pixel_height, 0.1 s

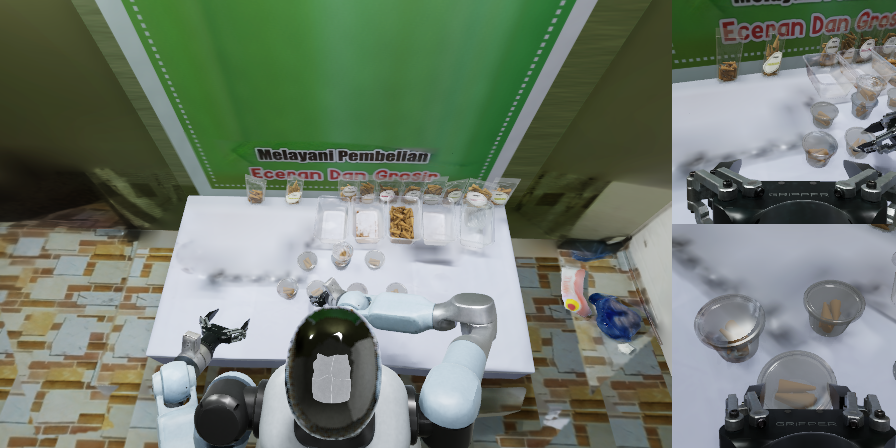R -95 1402 548, -43 77 48, 74 0 67, 64. L -332 1196 395, 26 59 77, 95 -1 -31, 104. Camera 1441, -2 86 51, 100 2 0

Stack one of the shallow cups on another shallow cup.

R317290042500500500495
